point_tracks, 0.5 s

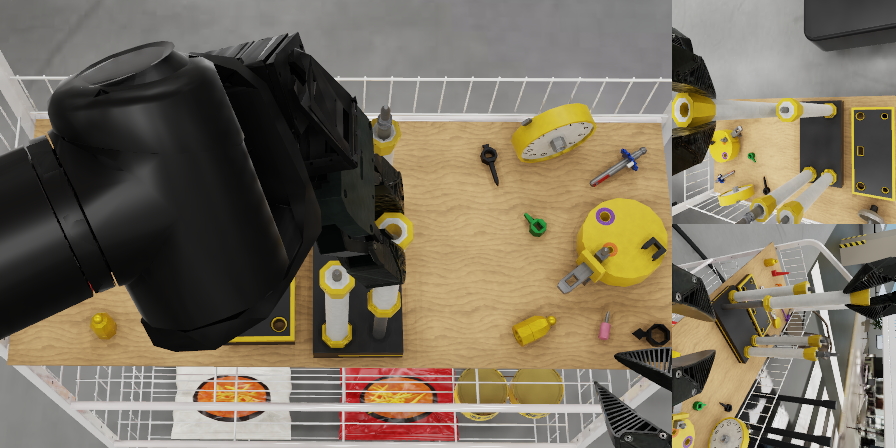R 225 123 850, -72 -45 53, 65 -71 27, 27. L 42 13 776, 39 32 86, 0 -94 35, 20. Camera 1025, 0 -35 -94
0: (757.8, 463.9, 0.786)
1: (601.0, 400.9, 0.844)
2: (634.7, 356.8, 0.857)
10: (328.0, 183.1, 0.673)
11: (393.3, 215.9, 0.783)
12: (394.5, 267.9, 0.769)

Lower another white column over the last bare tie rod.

0: (758.0, 463.7, 0.786)
1: (601.2, 400.8, 0.844)
2: (634.5, 357.0, 0.857)
10: (325.9, 191.2, 0.687)
11: (389.7, 224.5, 0.797)
12: (390.8, 270.9, 0.784)
